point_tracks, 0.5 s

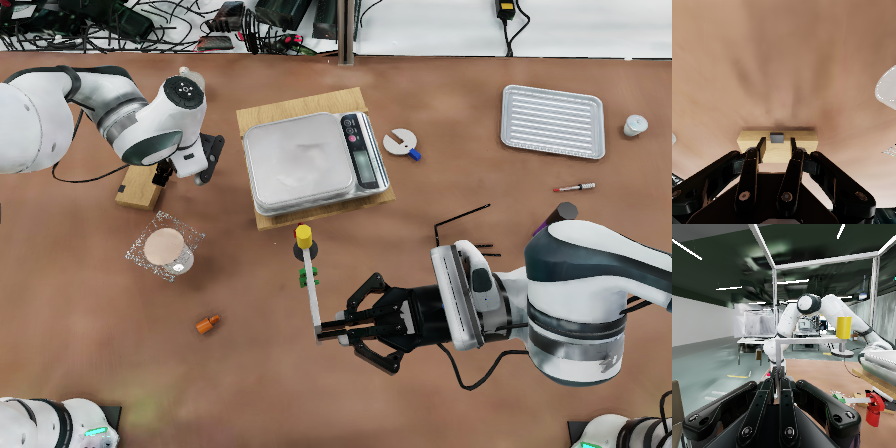R -12 136 604, -99 14 -6, -15 -90 42, 8. L -401 -119 1120, -40 31 86, -20 89 -41, 43. Camera 1023, -1 -42 -91
0: (418.7, 317.1, 0.612)
1: (327.9, 342.3, 0.598)
2: (324.7, 320.7, 0.610)
10: (170.7, 150.8, 1.016)
11: (161.0, 184.7, 1.107)
12: (170.1, 162.0, 1.133)

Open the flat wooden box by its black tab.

0: (397.0, 279.9, 0.636)
1: (307.2, 290.4, 0.630)
2: (307.0, 276.0, 0.638)
10: (171.5, 156.4, 1.047)
11: (161.7, 188.5, 1.138)
12: (170.5, 166.6, 1.163)
